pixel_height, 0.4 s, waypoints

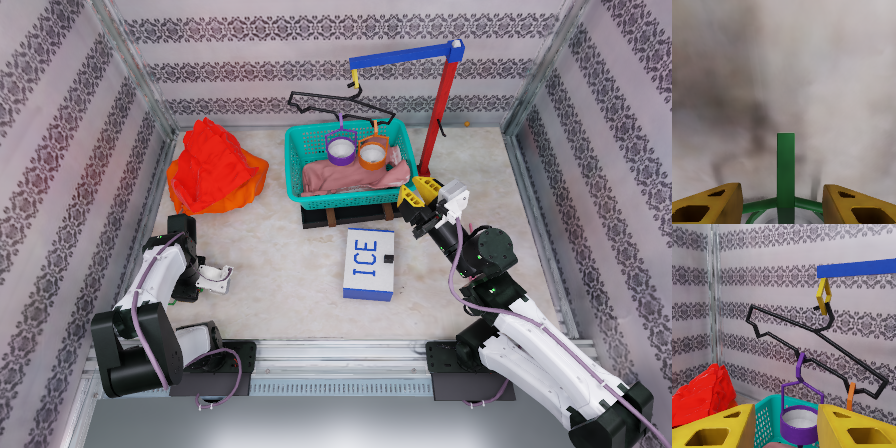R 132 575 410, -56 -24 79, 82 -1 58, 26. L -382 886 327, -26 97 1, -2 1 -100, 34. Camera 945, -1 87 50, 100 2 0

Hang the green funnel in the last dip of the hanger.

R411186369500501500501 L190287059500500499466
